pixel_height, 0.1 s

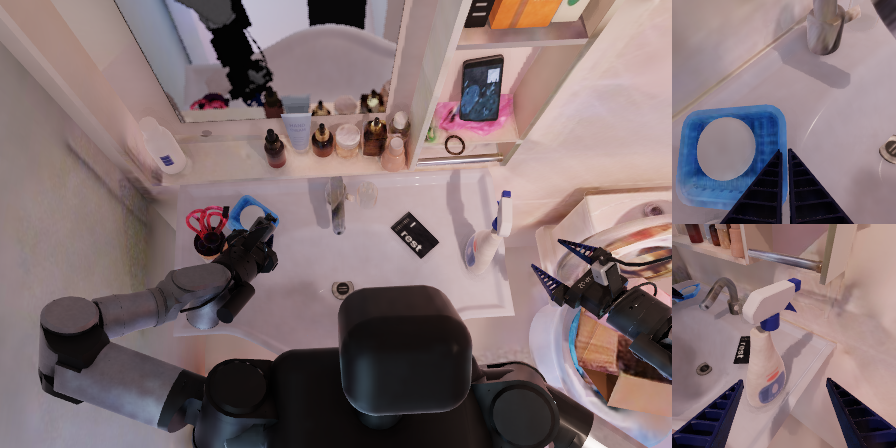R 443 1000 289, -61 33 72, 75 -2 66, 80. L -157 1149 380, 33 65 68, 81 18 -56, 7. Camera 1214, 0 94 34, 100 0 0

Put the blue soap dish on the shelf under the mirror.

R542251206498491496499 L272237075503493486493
